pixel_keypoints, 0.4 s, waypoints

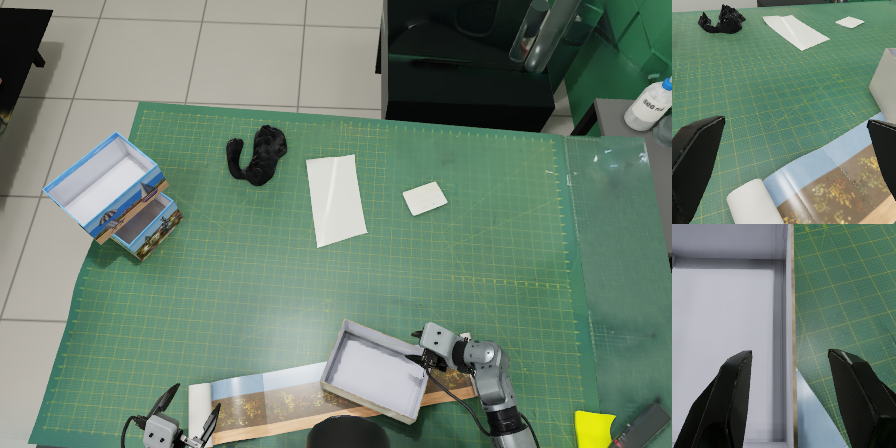R 161 254 1050, -72 3 69, 37 -83 42, 41. L -256 322 927, 40 -68 62, 91 37 -19, 82. Camera 1151, 2 -44 -90

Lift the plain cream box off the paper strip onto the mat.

R624697513570702513578667511
